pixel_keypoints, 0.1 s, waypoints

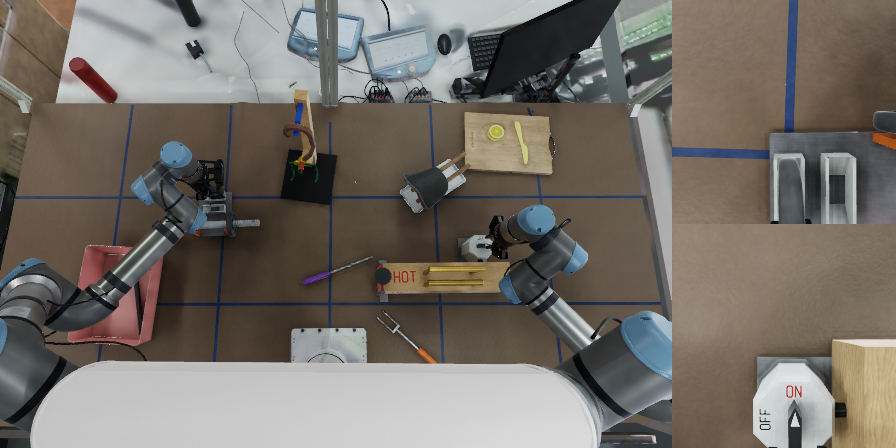R 499 59 1296, -1 23 97, 1 97 -23, 30. L -456 -125 1429, 0 24 97, 5 97 -24, 17. Camera 1460, 0 -23 -97

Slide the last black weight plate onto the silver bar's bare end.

R669516500653514501654540500 L359426482370449484370441482
